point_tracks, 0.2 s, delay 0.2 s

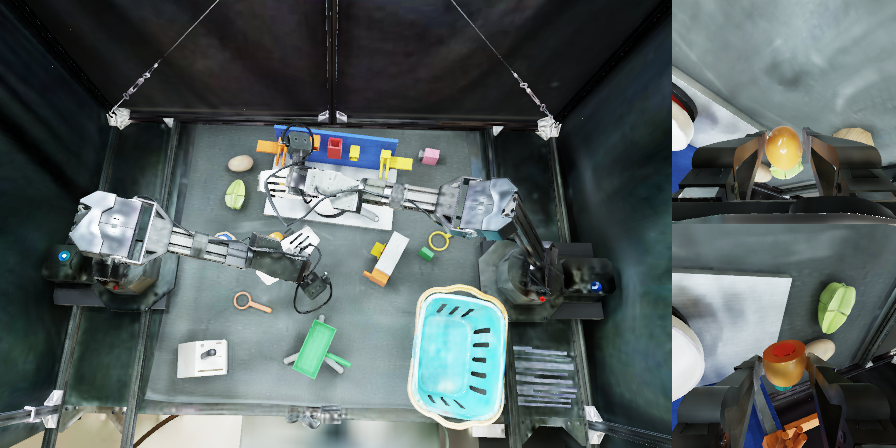R -137 -87 1014, -43 -5 90, -90 -4 -43, 35. L -135 46 1006, -25 -15 96, -75 66 -10, 33. Camera 1043, 1 -30 -95
0: (296.1, 186.6, 0.906)
1: (289.8, 188.8, 1.026)
2: (267.7, 186.9, 1.002)
10: (286.6, 254.2, 0.892)
11: (271.0, 250.7, 1.004)
12: (287.8, 236.0, 1.009)

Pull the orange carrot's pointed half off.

0: (295.2, 186.6, 0.903)
1: (281.4, 187.4, 1.015)
2: (273.4, 186.7, 1.006)
10: (289.2, 253.3, 0.904)
11: (275.0, 246.8, 1.014)
12: (281.6, 241.7, 1.018)
